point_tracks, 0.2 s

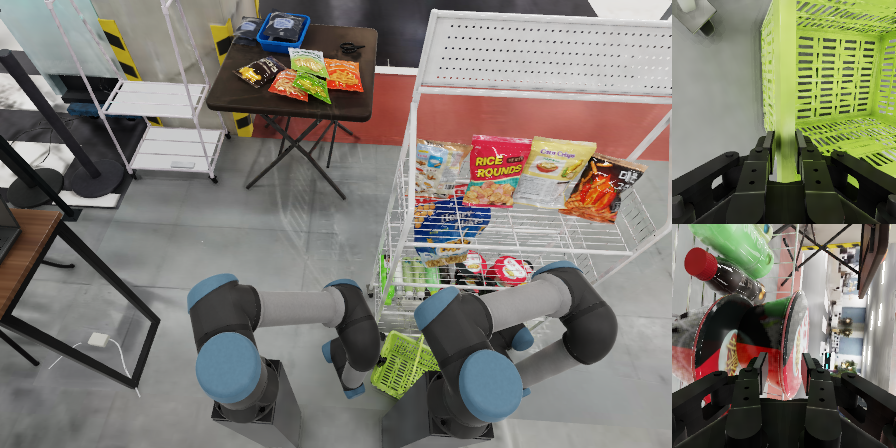R 568 223 1479, -21 -60 77, -4 -78 -62, 30. L 174 597 1607, 32 66 68, 84 14 -53, 17. Camera 1849, 2 -56 -83
0: (496.1, 303.6, 1.387)
1: (478.4, 284.7, 1.495)
2: (480.9, 276.0, 1.464)
10: (369.4, 350.9, 1.525)
11: (380.4, 364.4, 1.597)
12: (372.8, 361.5, 1.616)

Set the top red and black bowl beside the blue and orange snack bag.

0: (495.2, 302.8, 1.390)
1: (477.6, 284.0, 1.498)
2: (480.0, 275.3, 1.467)
10: (369.4, 350.9, 1.525)
11: (378.7, 363.8, 1.601)
12: (374.5, 362.2, 1.612)
